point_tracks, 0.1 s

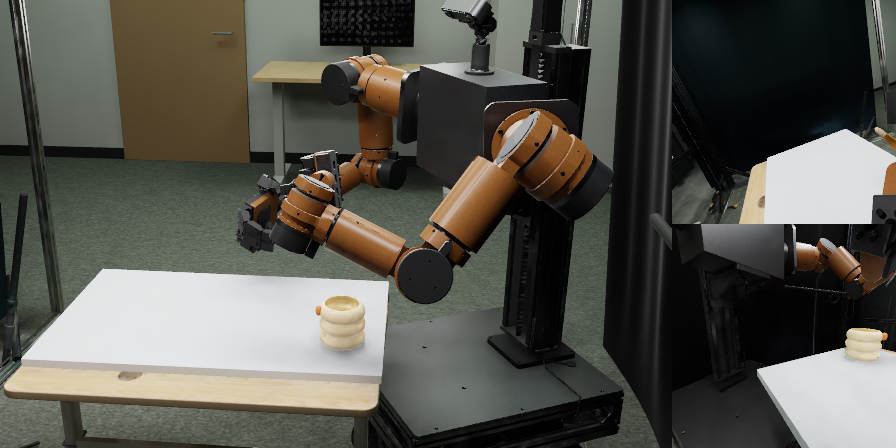R -138 3 2058, 77 25 -58, 48 -83 28, 76, tips -97 -68 154, -121 -146 154, -97 -166 152, -37 -90 42, -19 -109 35. L -113 -43 1826, -90 32 28, -1 -67 74, 8, tips -96 83 139, -82 93 137, -52 101 133, -37 91 42, -19 109 35. Camera 879, 0 -94 -34
0: (250.7, 214.1, 2.128)
1: (274.2, 240.6, 2.045)
2: (292.4, 210.1, 2.072)
3: (-0.097, -0.068, 0.154)
4: (-0.121, -0.146, 0.154)
5: (-0.097, -0.166, 0.152)
6: (-0.037, -0.090, 0.042)
7: (-0.019, -0.109, 0.035)
10: (333.9, 187.9, 1.792)
11: (287.4, 201.4, 1.836)
12: (286.9, 209.4, 1.815)
13: (-0.096, 0.083, 0.139)
14: (-0.082, 0.093, 0.137)
15: (-0.052, 0.101, 0.133)
16: (-0.037, 0.091, 0.042)
17: (-0.019, 0.109, 0.035)

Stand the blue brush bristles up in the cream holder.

0: (250.7, 214.2, 2.130)
1: (274.1, 240.6, 2.047)
2: (292.2, 210.4, 2.073)
6: (-0.038, -0.091, 0.042)
10: (344.4, 198.5, 1.759)
11: (297.5, 208.4, 1.810)
12: (295.3, 215.0, 1.788)
14: (-0.082, 0.094, 0.137)
17: (-0.019, 0.109, 0.034)
